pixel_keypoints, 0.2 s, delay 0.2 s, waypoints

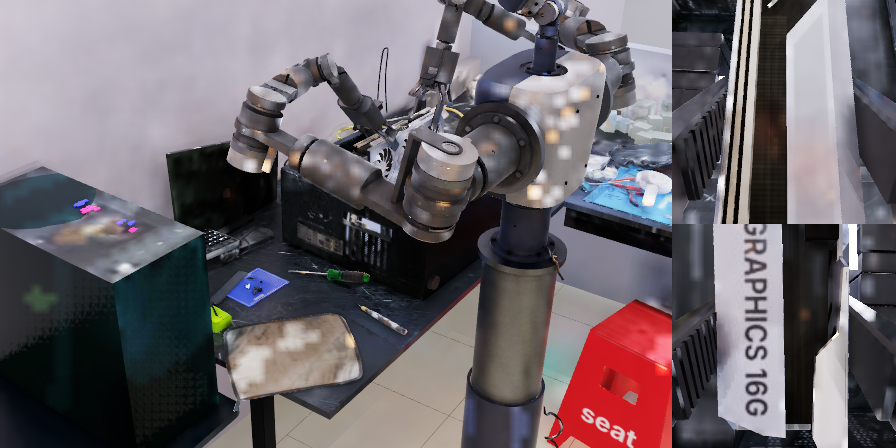R 230 -263 2253, -23 95 18, -79 -30 54, 52. L 121 -200 2131, 41 41 81, 79 30 -54, 52. Camera 1222, 0 -88 -48

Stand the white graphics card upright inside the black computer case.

R604279509602349511584341507 L536339510563380512545372507
